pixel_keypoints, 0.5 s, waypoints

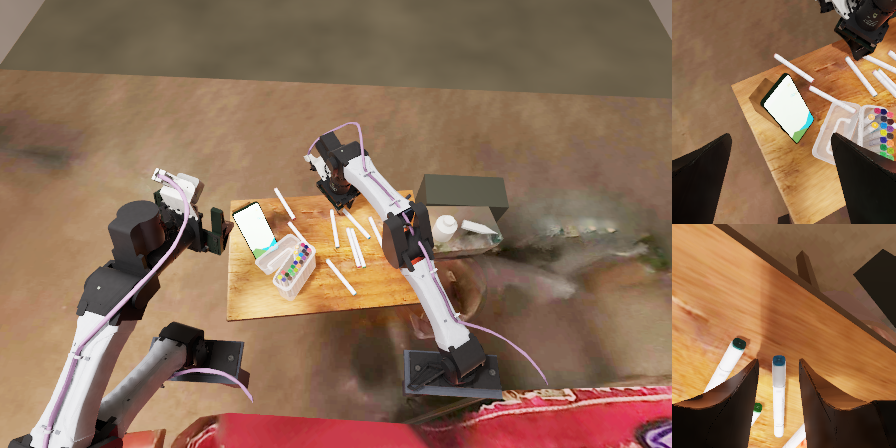R 20 -48 1088, -13 34 93, 77 -56 30, 32. L -257 -12 762, 32 -57 76, 94 32 -16, 83. Camera 954, 1 -47 -88

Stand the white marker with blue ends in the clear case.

R513450500504478505509473496 L339546500399504500354479501
